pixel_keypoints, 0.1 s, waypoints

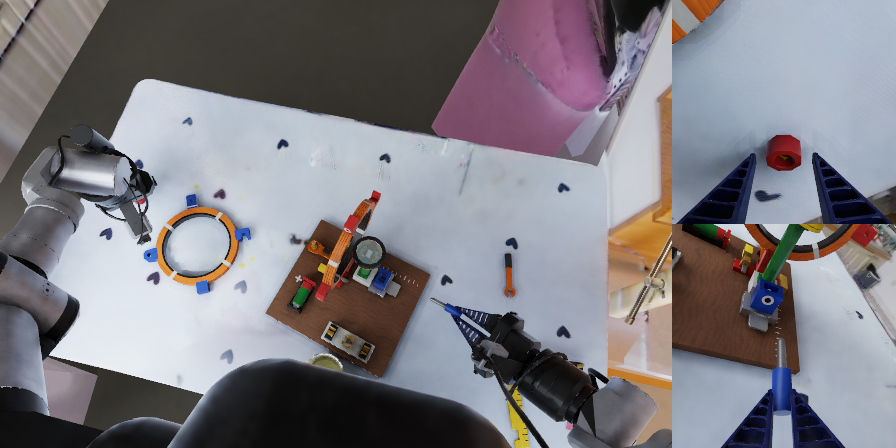R 230 169 822, -64 -43 64, 42 -89 -18, 15. L -452 -62 988, -12 14 98, -89 42 -17, 46. Camera 915, 0 -37 -93

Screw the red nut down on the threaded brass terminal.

R677691500618639499623626502 L284443503299464507308458499
